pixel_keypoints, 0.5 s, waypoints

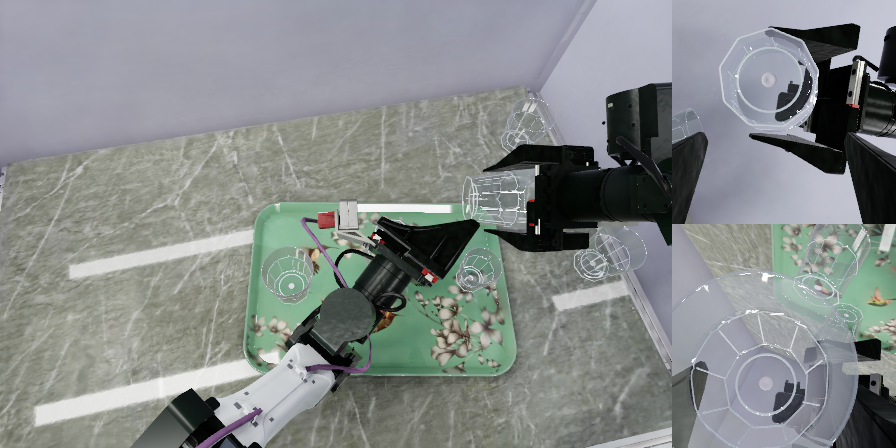R 216 -32 575, -32 -1 95, 1 100 2, 76. L 159 8 567, 62 -78 8, -5 -14 -99, 85. Camera 743, 1 -42 -91

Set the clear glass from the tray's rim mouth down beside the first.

R737457497661432498661494497 L579587510648471511626495515
